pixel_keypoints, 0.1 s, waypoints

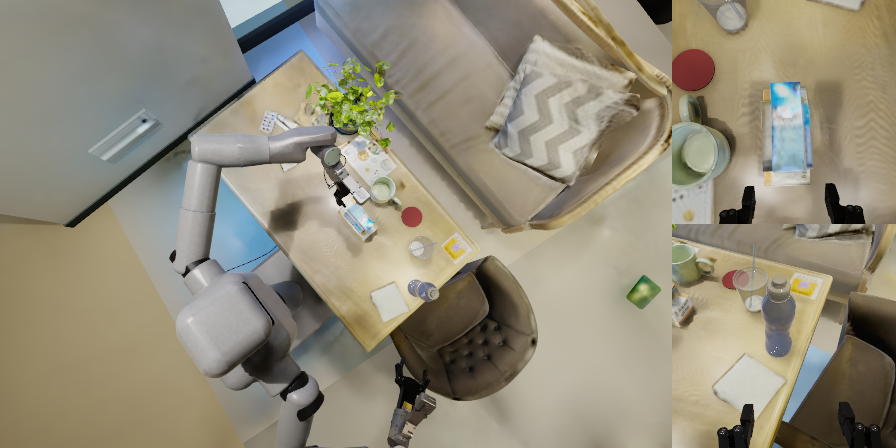R 242 451 1012, 36 -64 68, 89 46 -4, 70. L 50 -93 1158, 32 48 81, -75 65 -9, 59. Camera 1366, 1 -13 -99

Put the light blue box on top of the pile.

done
